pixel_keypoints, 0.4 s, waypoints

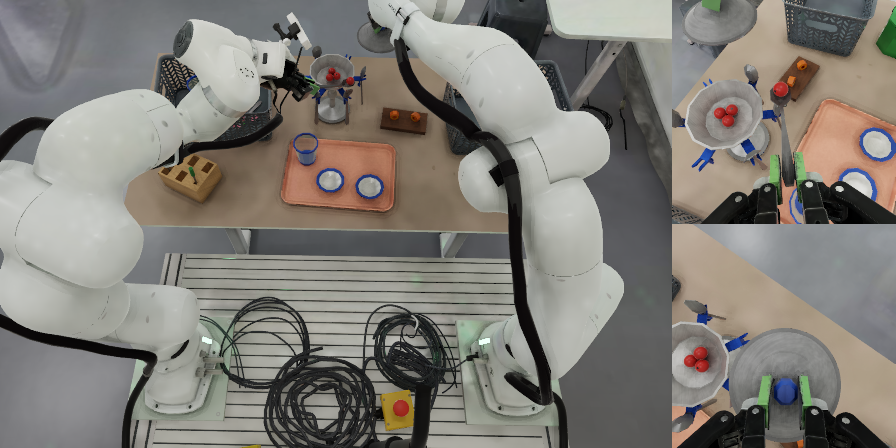R 115 -502 1141, -25 8 97, 84 -48 25, 20. L -58 -324 1069, 62 1 79, 49 78 -40, 12. Camera 1047, 1 -45 -89

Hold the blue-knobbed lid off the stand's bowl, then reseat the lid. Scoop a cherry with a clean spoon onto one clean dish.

R564164500542206502549201498 L462383498498399502493390498
